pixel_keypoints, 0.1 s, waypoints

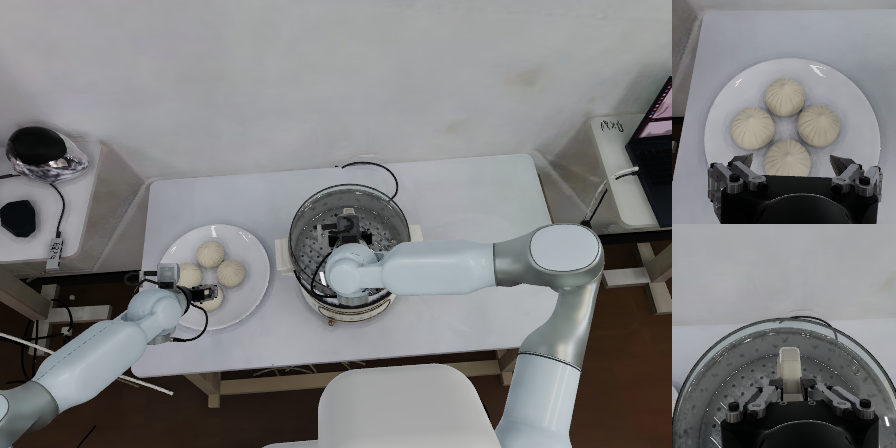R 31 3 1242, 1 -28 96, 100 -4 -2, 20. L -348 159 1346, 2 -4 100, 100 -2 -2, 90. Camera 1390, -2 -47 -88

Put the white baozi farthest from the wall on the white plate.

R512532512508508511517508512 L347607500384594500340595500
